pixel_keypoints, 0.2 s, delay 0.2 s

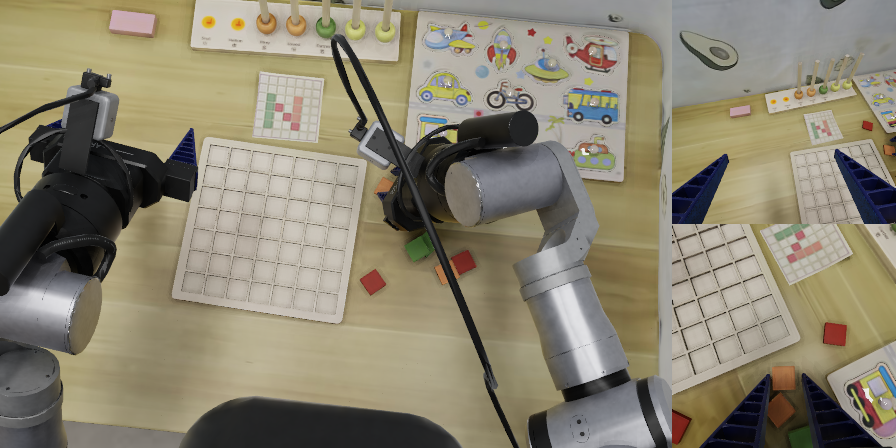R 68 -53 1145, -45 -6 89, 51 -84 19, 34. L -207 -108 944, 22 -65 73, 96 26 -6, 103. Camera 1126, 0 -24 -97

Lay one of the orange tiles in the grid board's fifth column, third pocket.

R600448511540468510559422510
